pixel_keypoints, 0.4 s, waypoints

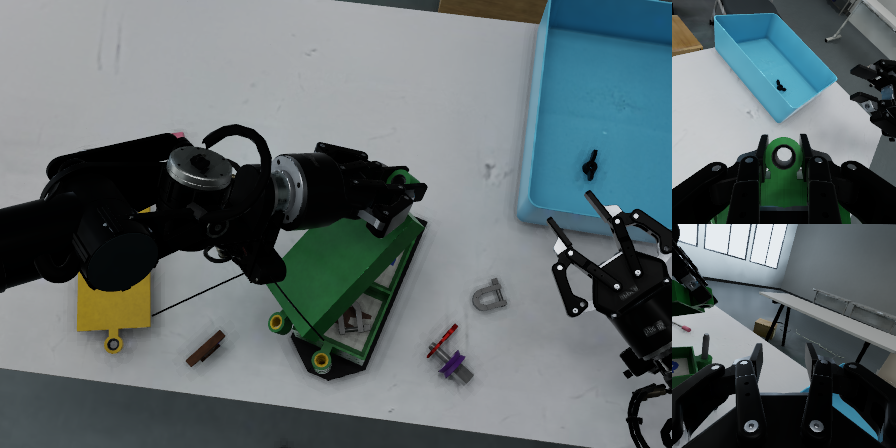R 257 -12 818, -54 -80 26, 81 -58 -13, 46. L 77 -44 828, 78 -9 61, 53 62 -59, 31. Camera 1019, 0 -25 -97

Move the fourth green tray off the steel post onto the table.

R750676446631617436655555436 L465464500579447458571437444
